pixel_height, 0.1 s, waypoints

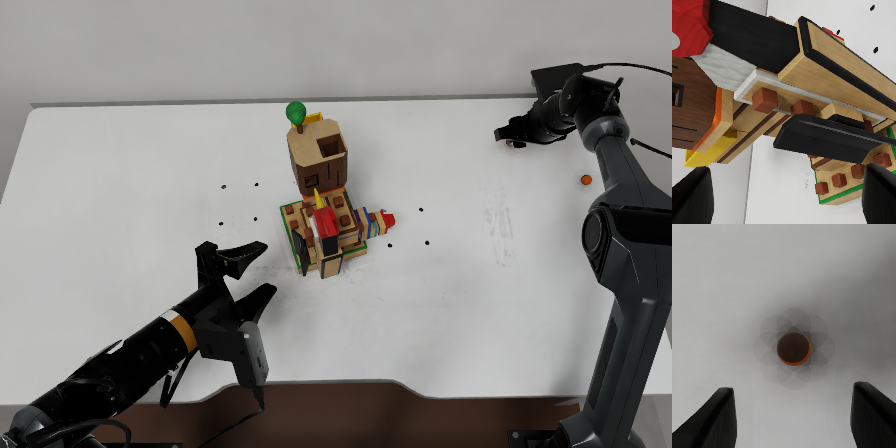R 341 783 567, -9 91 40, 98 0 20, 47. L -109 640 244, 60 38 71, 10 84 -54, 65. Camera 850, -1 90 44, 100 1 0

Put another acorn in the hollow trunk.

R523135060503500498501 L261271211500501499501
